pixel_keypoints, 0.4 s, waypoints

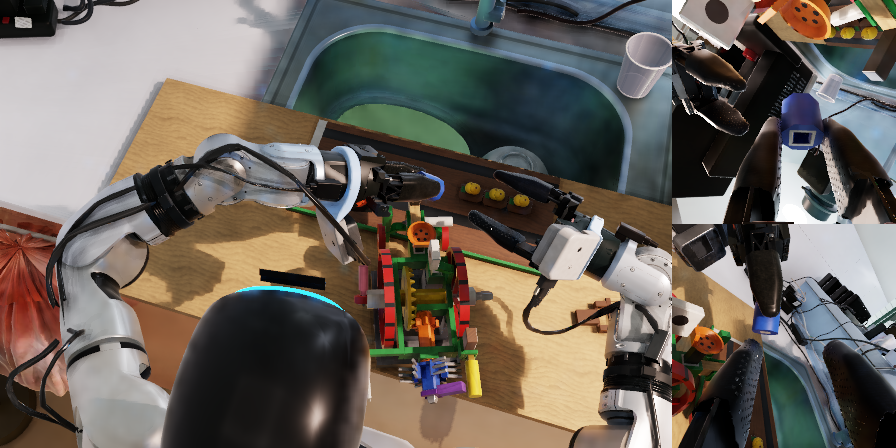R 163 -26 763, -85 -47 24, 39 -86 -33, 42. L 92 -45 786, 87 1 49, -43 -44 79, 25. Camera 860, 0 -47 -88

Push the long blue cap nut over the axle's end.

R763544501641500499673416497 L505424489607419461615431484
